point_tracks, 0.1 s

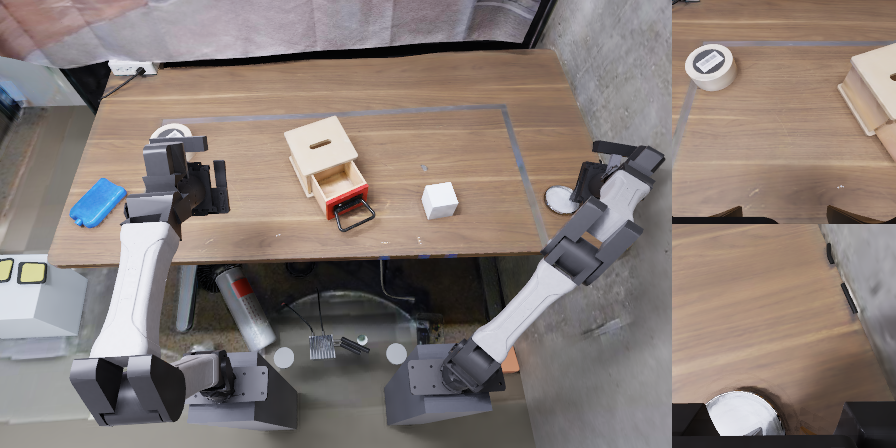R 633 -63 1058, 13 -16 98, 98 19 -10, 32. L -267 -45 842, -2 -29 96, 100 -4 1, 73. Camera 938, -2 -47 -88
0: (602.3, 205.1, 0.941)
1: (568.6, 197.8, 1.061)
2: (589.3, 201.6, 1.056)
10: (187.9, 218.2, 0.727)
11: (229.6, 201.5, 0.842)
12: (184.6, 203.4, 0.842)

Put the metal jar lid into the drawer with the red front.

0: (602.6, 205.3, 0.941)
1: (569.0, 197.8, 1.061)
2: (589.8, 201.6, 1.055)
10: (187.9, 218.3, 0.727)
11: (229.6, 201.6, 0.843)
12: (184.7, 203.5, 0.842)
